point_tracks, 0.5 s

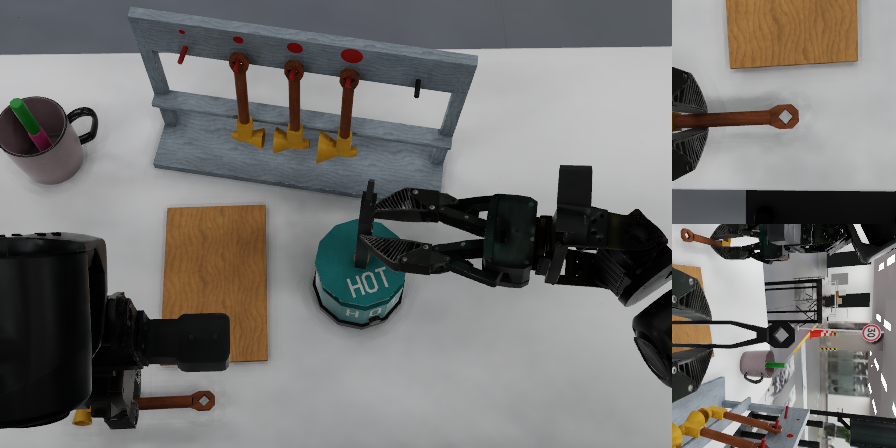R 38 3 744, -97 -11 22, 19 -89 41, 25. L -232 202 806, -5 49 87, 6 87 -48, 13. Camera 865, 3 -41 -91
0: (488.9, 239.9, 0.718)
1: (368.4, 246.5, 0.735)
2: (375.8, 208.1, 0.754)
10: (106.8, 370.1, 0.701)
11: (129.8, 417.1, 0.798)
12: (132.0, 388.5, 0.814)

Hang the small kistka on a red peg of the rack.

0: (488.8, 240.0, 0.718)
1: (369.4, 240.8, 0.738)
2: (374.7, 213.5, 0.751)
10: (103.7, 365.2, 0.690)
11: (128.4, 406.9, 0.790)
12: (129.7, 389.1, 0.800)
